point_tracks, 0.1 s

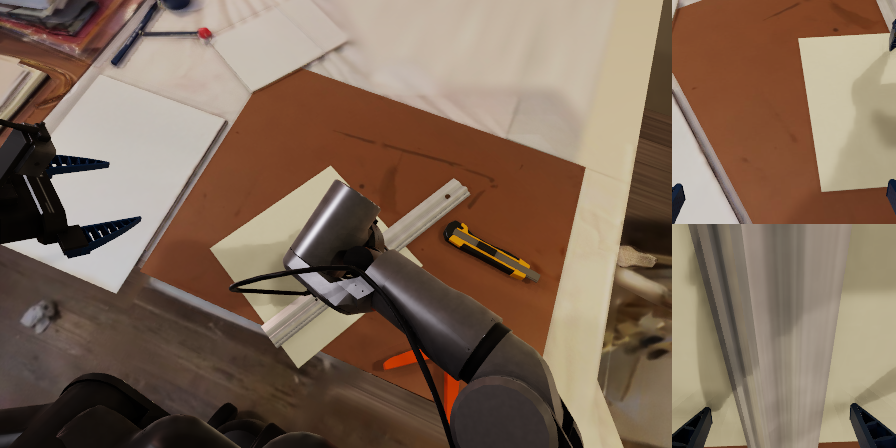R 76 46 770, 29 13 95, -62 -72 29, 73. L -304 -42 590, 67 -20 72, 58 74 -33, 101. Camera 744, 2 -40 -92
0: (362.7, 244.0, 0.657)
1: (395.7, 269.3, 0.757)
2: (361.8, 230.8, 0.784)
10: (8.4, 208.3, 0.504)
11: (133.2, 226.2, 0.570)
12: (97.1, 162.5, 0.610)

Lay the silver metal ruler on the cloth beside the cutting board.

0: (361.8, 245.6, 0.662)
1: (394.5, 270.5, 0.762)
2: (361.1, 232.7, 0.789)
